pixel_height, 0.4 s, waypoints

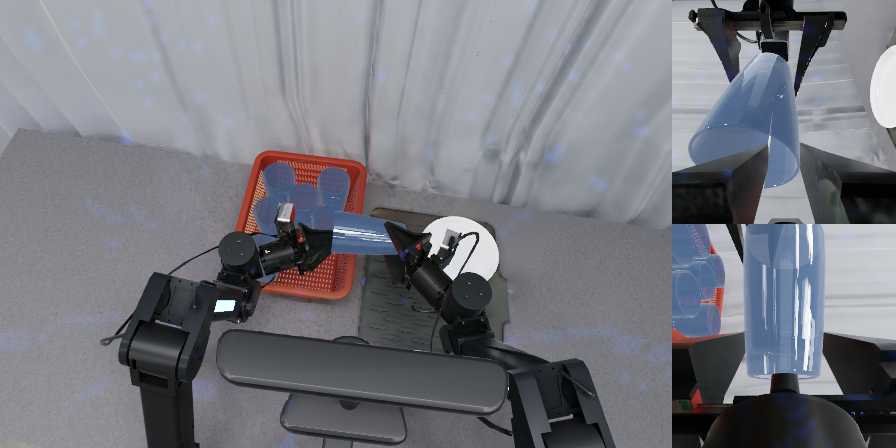R 109 766 412, -62 0 78, 2 -100 2, 63. L 22 790 420, 95 -4 31, 4 100 0, 23. Camera 1048, 2 87 50, 100 -2 0

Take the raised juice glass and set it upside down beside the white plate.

R399237276501499488459 L312235253503500509499
